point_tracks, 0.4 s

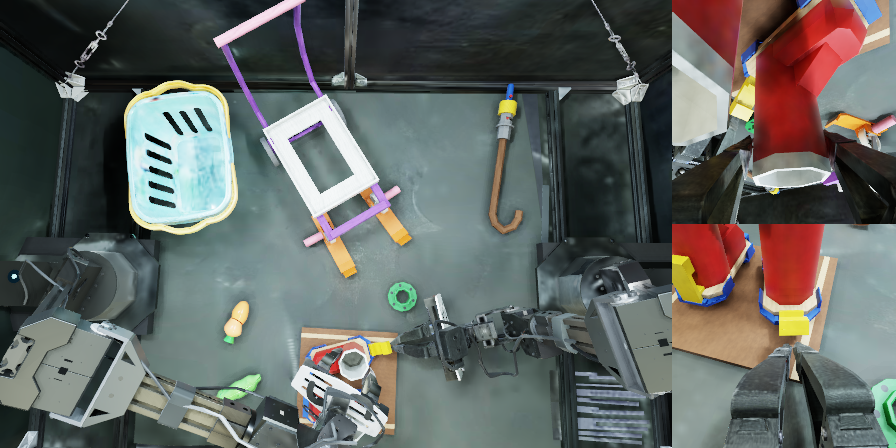R 114 230 806, -90 28 34, -24 -96 14, 0. L 29 241 728, 23 -24 94, -87 -49 9, 48. Camera 866, -1 -15 -99
0: (458.6, 332.7, 0.766)
1: (397.2, 350.0, 0.805)
2: (394.4, 339.5, 0.808)
10: (336.5, 409.2, 0.614)
11: (335.6, 353.7, 0.731)
12: (369.9, 374.2, 0.724)

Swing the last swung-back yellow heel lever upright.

0: (448.5, 336.4, 0.750)
1: (385.9, 354.2, 0.786)
2: (383.1, 343.4, 0.789)
10: (336.1, 410.0, 0.615)
11: (346.1, 361.4, 0.730)
12: (358.0, 368.4, 0.727)
